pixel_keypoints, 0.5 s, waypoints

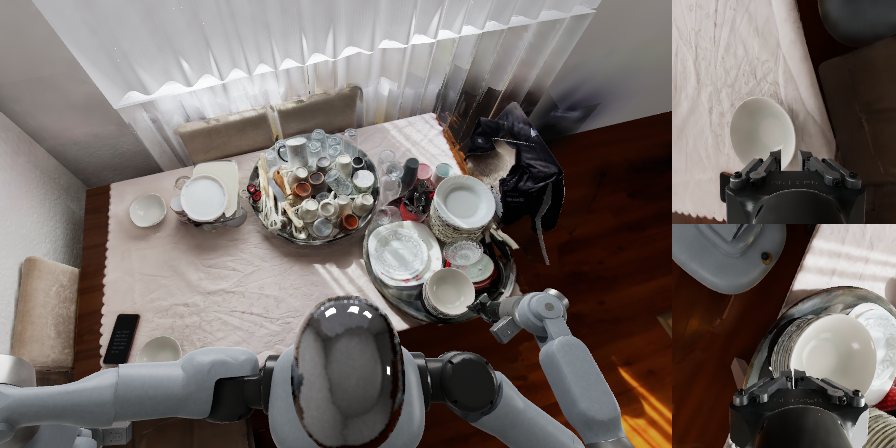R 402 254 1092, -22 16 96, -59 -81 1, 3. L -569 487 1061, 0 0 100, 1 100 0, 22. Camera 1266, -2 -46 -89

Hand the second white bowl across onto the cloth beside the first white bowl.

R657629500633627500630622500 L285778500309759500309734500
